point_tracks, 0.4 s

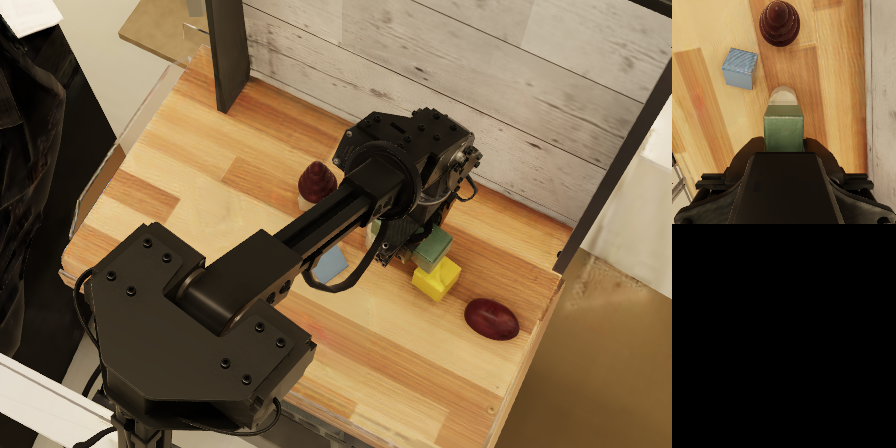R 65 6 852, -1 38 92, 62 -72 31, 29. Camera 864, 0 -38 -93
0: (430.2, 166.9, 0.742)
1: (397.7, 253.3, 0.845)
2: (434.3, 209.1, 0.860)

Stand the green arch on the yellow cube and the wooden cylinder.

0: (433.3, 173.6, 0.744)
1: (404.5, 254.6, 0.849)
2: (432.9, 220.7, 0.860)
